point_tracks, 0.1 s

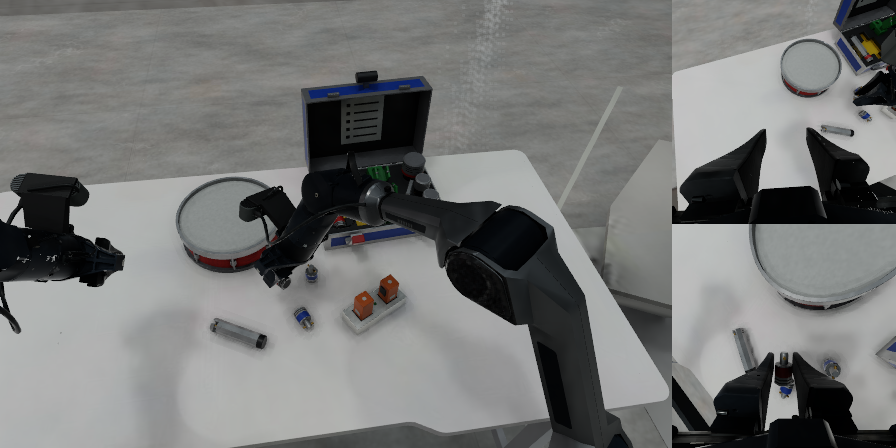R -100 83 785, -43 60 67, 62 -34 70, 21. L -329 47 634, 5 10 99, 99 10 -6, 50. Camera 723, 2 -65 -76
0: (304.0, 230.8, 0.704)
1: (268.1, 277.9, 0.770)
2: (285.5, 267.8, 0.799)
10: (34.6, 255.6, 0.515)
11: (120.6, 260.8, 0.632)
12: (71.2, 255.4, 0.636)

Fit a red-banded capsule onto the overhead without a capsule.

0: (315.4, 222.7, 0.699)
1: (280.1, 265.8, 0.773)
2: (289.8, 263.2, 0.786)
10: (58.4, 264.0, 0.523)
11: (140.9, 262.8, 0.640)
12: (92.5, 253.1, 0.646)
